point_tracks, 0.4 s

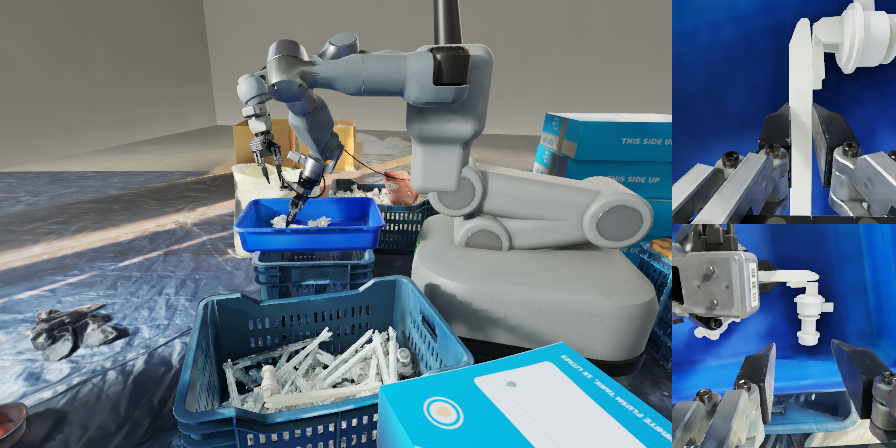R -209 -150 1260, 20 96 20, -97 17 19, 39. L -161 4 1248, -43 85 32, 20 -26 95, 13. Camera 727, 0 -93 -37
0: (265.6, 144.1, 1.236)
1: (282.4, 178.0, 1.254)
2: (266.1, 181.3, 1.265)
10: (302.1, 193.8, 1.210)
11: (289.5, 223.8, 1.263)
12: (286.4, 226.3, 1.233)

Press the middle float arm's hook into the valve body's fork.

0: (265.5, 144.0, 1.240)
1: (282.3, 177.7, 1.258)
2: (265.8, 181.0, 1.270)
10: (301.8, 194.8, 1.206)
11: (288.7, 225.6, 1.252)
12: (286.8, 227.1, 1.233)
